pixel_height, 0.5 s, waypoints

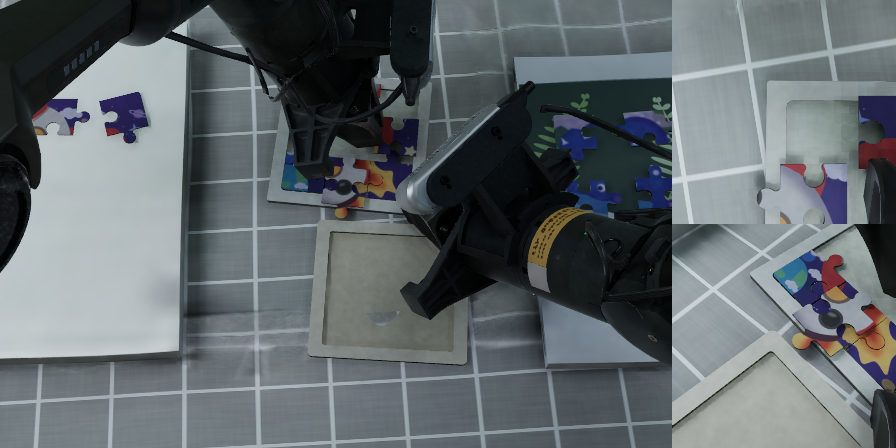R 49 695 343, -55 64 54, 71 1 71, 0. L 11 684 406, 38 93 -1, -10 2 -99, 8. Camera 711, -1 90 43, 100 2 0

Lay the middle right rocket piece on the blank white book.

R422211016 L366114039502500499495
